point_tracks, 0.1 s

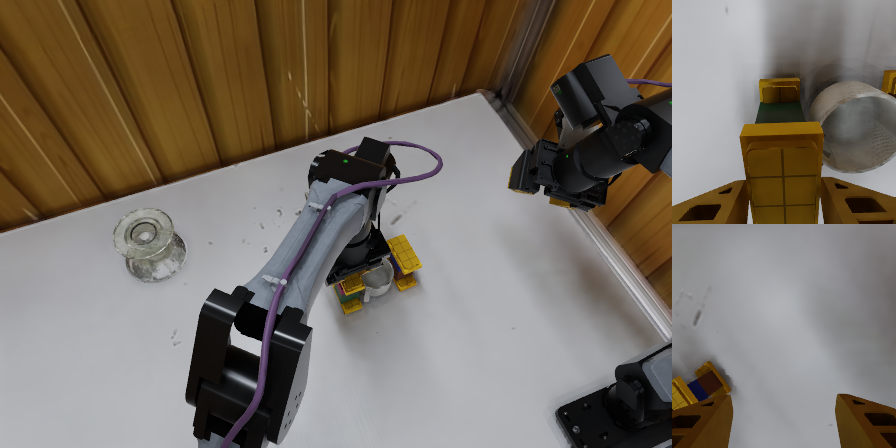R 296 -49 744, -15 23 96, 95 30 8, 49. L 19 74 787, 1 51 86, 93 -32 18, 31. Camera 803, 0 -52 -85
0: (589.0, 162.3, 0.628)
1: (515.8, 183.4, 0.741)
2: (559.3, 197.8, 0.747)
10: (349.2, 233.3, 0.684)
11: (363.1, 266.0, 0.791)
12: (332.8, 277.2, 0.782)

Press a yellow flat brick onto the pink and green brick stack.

0: (589.0, 162.3, 0.628)
1: (515.8, 183.4, 0.741)
2: (559.4, 197.8, 0.747)
10: (349.3, 238.1, 0.701)
11: (353.0, 275.5, 0.804)
12: (341.3, 279.7, 0.800)
